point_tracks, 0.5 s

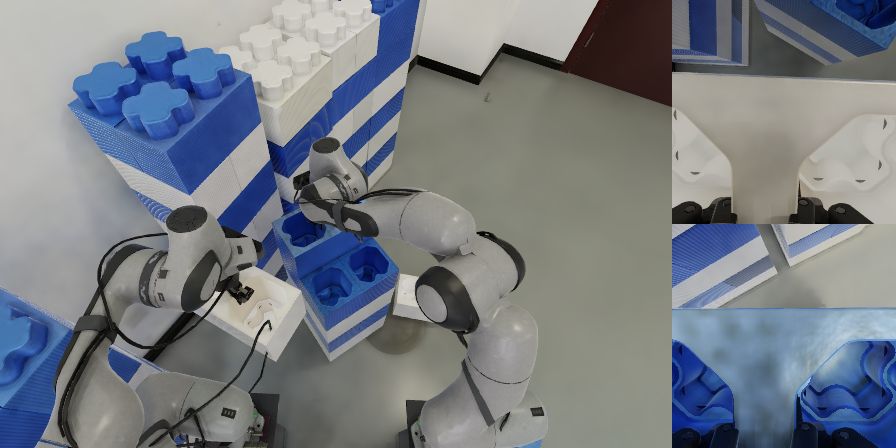R -38 -3 1177, -4 55 84, 84 -44 32, 28. L -253 183 909, 1 55 83, 89 37 -26, 28. Camera 1752, -1 -55 -83
0: (324.7, 201.0, 1.076)
1: (318.0, 226.3, 1.169)
2: (330.5, 219.8, 1.185)
10: (222.6, 275.9, 0.809)
11: (243.5, 300.6, 0.902)
12: (227.9, 292.5, 0.915)

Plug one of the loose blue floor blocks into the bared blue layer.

0: (325.1, 202.7, 1.082)
1: (322.5, 225.6, 1.180)
2: (327.6, 222.9, 1.186)
10: (222.5, 275.8, 0.809)
11: (238.9, 298.3, 0.906)
12: (232.3, 294.9, 0.911)
